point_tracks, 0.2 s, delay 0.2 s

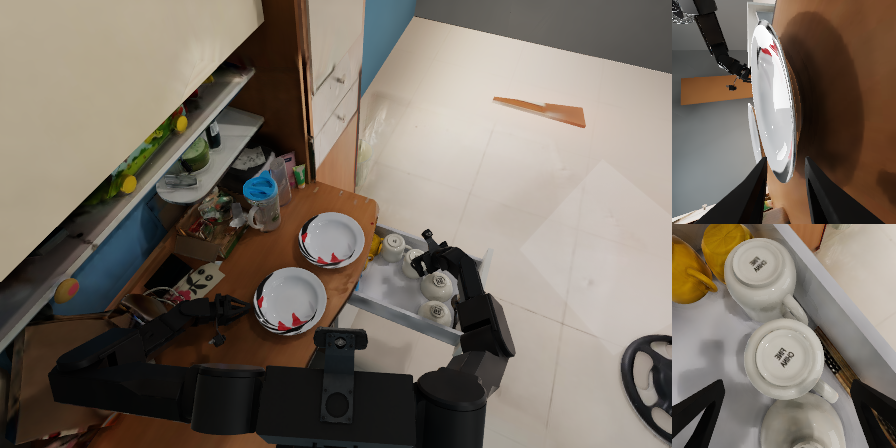R 312 123 1426, -32 7 95, 85 -42 32, 99. L -272 255 1214, 90 0 43, -34 61 71, 29. Camera 1199, 0 -57 -82
0: (443.4, 258.9, 1.312)
1: (410.9, 266.2, 1.407)
2: (437.1, 251.2, 1.444)
10: (204.1, 312.3, 1.162)
11: (244.1, 312.3, 1.231)
12: (247.1, 304.8, 1.196)

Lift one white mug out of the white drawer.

0: (436.2, 259.2, 1.348)
1: (404.6, 266.2, 1.443)
2: (430.8, 251.9, 1.481)
10: (204.0, 312.3, 1.162)
11: (244.1, 312.4, 1.231)
12: (247.1, 304.8, 1.196)
